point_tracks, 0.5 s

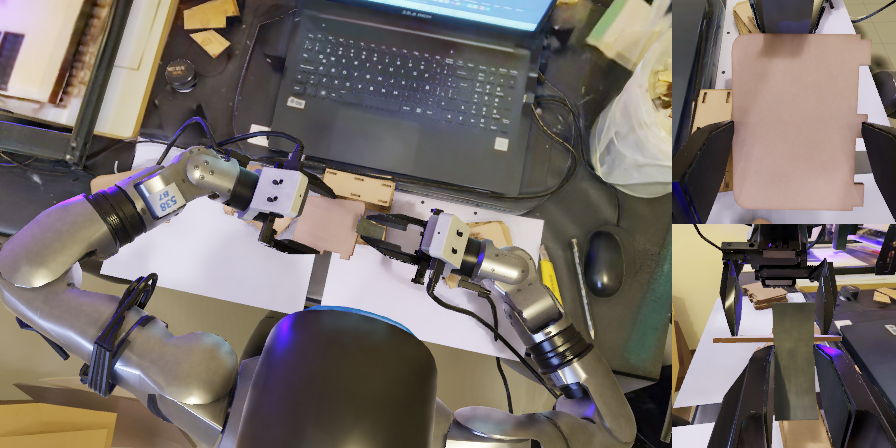R 45 7 647, -95 -28 14, 30 -94 16, 22. L -20 -2 669, 82 34 46, -29 94 -19, 71. Camera 761, 1 -16 -99
0: (467.2, 257.3, 0.630)
1: (367.5, 245.2, 0.644)
2: (377.1, 213.8, 0.650)
10: (236.4, 187.4, 0.613)
11: (310.2, 256.1, 0.660)
12: (331.1, 189.6, 0.677)

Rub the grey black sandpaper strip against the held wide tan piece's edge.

0: (463.4, 271.3, 0.629)
1: (365.4, 252.7, 0.645)
2: (372.0, 232.2, 0.650)
10: (237.2, 187.3, 0.613)
11: (312.4, 251.2, 0.661)
12: (330.6, 195.8, 0.675)
